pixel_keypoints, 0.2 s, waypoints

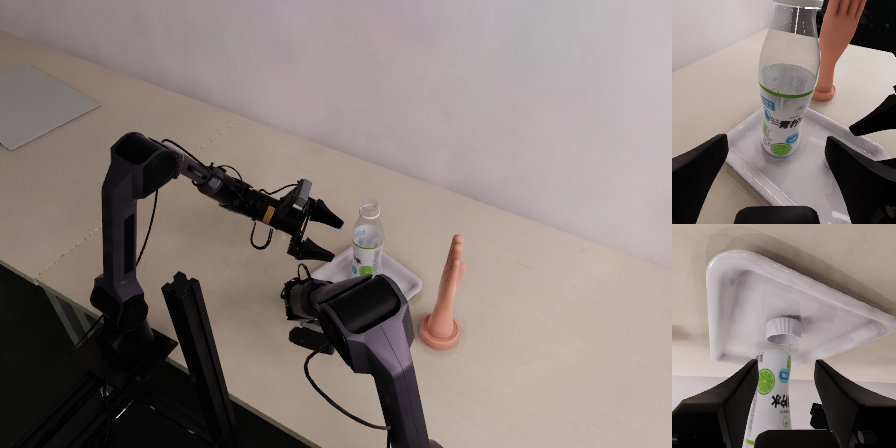R 0 148 1148, 26 10 96, -93 -25 28, 55. L -8 31 1211, 90 41 14, -19 66 -73, 99. Camera 970, -1 -72 -69

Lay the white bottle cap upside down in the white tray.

R480613473516620474479602477 L444487500491553498501493502
